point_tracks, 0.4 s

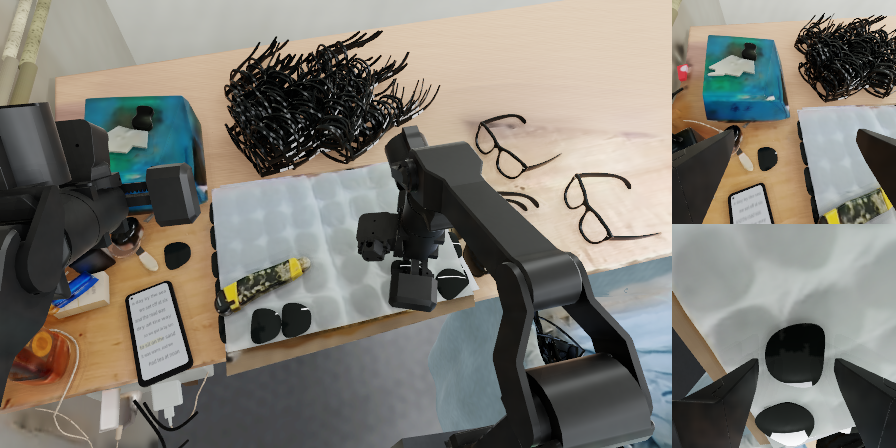R 116 68 657, 1 52 85, 15 -84 52, 53. L -246 -44 498, -7 -32 95, 99 -11 4, 86. Camera 676, -1 -54 -84
0: (422.1, 228.2, 0.554)
1: (408.0, 288.7, 0.638)
2: (410.9, 247.0, 0.675)
10: (79.8, 217.6, 0.385)
11: (175.5, 182.6, 0.500)
12: (86.0, 192.1, 0.496)

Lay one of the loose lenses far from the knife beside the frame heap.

0: (419.8, 234.2, 0.567)
1: (406.8, 292.7, 0.651)
2: (408.7, 251.5, 0.688)
